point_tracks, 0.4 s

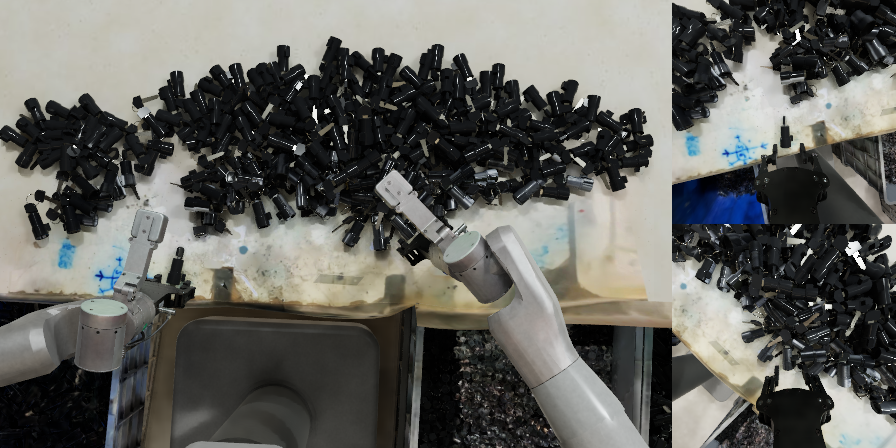R 131 17 1254, -23 -17 96, 73 -68 6, 43. L -270 99 1248, 15 -19 97, 97 20 -11, 42. Camera 1292, -1 -8 -100
0: (443.1, 248.9, 1.139)
1: (402.3, 247.7, 1.252)
2: (430.0, 221.4, 1.256)
10: (141.6, 306.4, 1.131)
11: (188.7, 288.8, 1.245)
12: (152.3, 280.8, 1.251)

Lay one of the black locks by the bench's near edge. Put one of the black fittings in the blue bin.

0: (439.2, 248.1, 1.153)
1: (399.2, 247.0, 1.266)
2: (426.4, 221.3, 1.270)
10: (143.9, 302.6, 1.143)
11: (189.9, 285.1, 1.257)
12: (153.9, 277.4, 1.263)
